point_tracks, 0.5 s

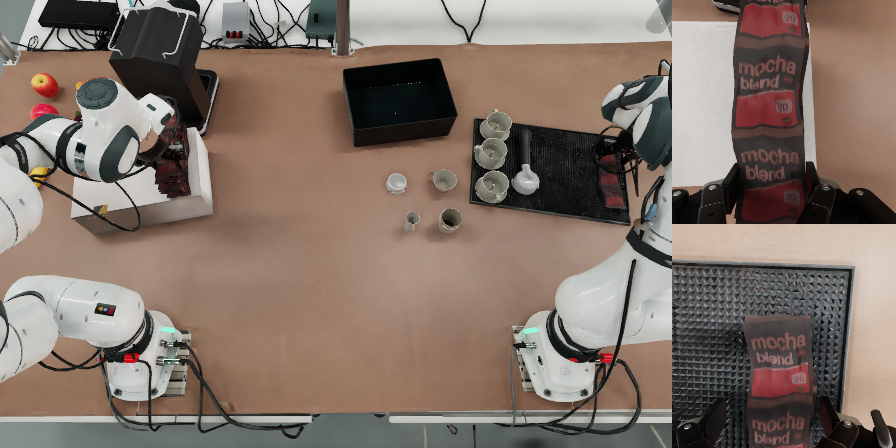R 819 -187 1325, -1 41 91, 99 10 -3, 80. L -425 -151 1110, -2 21 98, 99 -15 6, 56. Camera 1187, -1 -40 -92
0: (633.2, 138.5, 1.216)
1: (591.3, 160.3, 1.327)
2: (625.2, 163.4, 1.324)
10: (148.8, 145.8, 0.993)
11: (182.8, 162.0, 1.112)
12: (152.2, 166.3, 1.108)

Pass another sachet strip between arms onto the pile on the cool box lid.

0: (630.8, 140.4, 1.233)
1: (590.1, 161.6, 1.346)
2: (624.1, 164.3, 1.341)
10: (148.3, 151.0, 0.997)
11: (174.5, 166.5, 1.115)
12: (159.8, 168.5, 1.114)
